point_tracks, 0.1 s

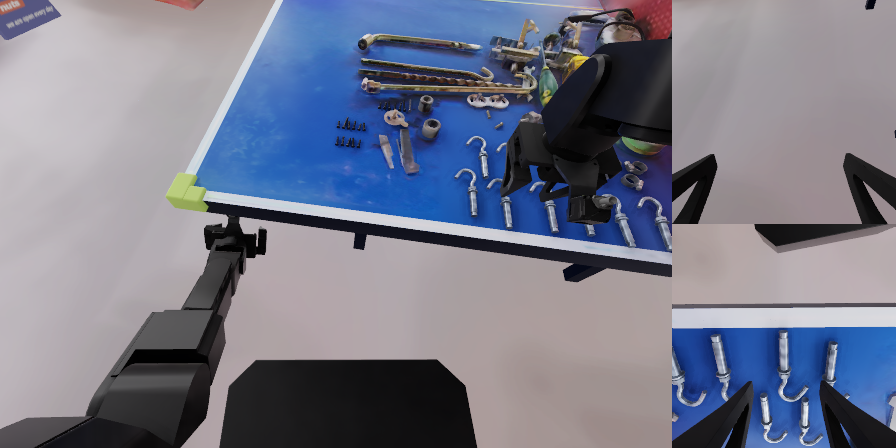R 269 -46 423, 0 50 87, -99 -14 8, 52. L -255 13 797, -11 -44 89, 98 7 16, 99. Base. Camera 407, 0 -50 -87
0: (587.4, 124.5, 0.319)
1: (551.9, 194.6, 0.421)
2: (499.4, 188.1, 0.426)
10: (231.4, 252.6, 0.690)
11: (263.4, 230.4, 0.806)
12: (217.3, 227.2, 0.788)
base: (0.000, 0.000, 0.000)

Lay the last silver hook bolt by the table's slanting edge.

0: (611.4, 98.9, 0.291)
1: (583.5, 182.2, 0.391)
2: (494.9, 171.6, 0.400)
10: (231.4, 252.5, 0.690)
11: (263.4, 230.4, 0.806)
12: (217.3, 227.2, 0.788)
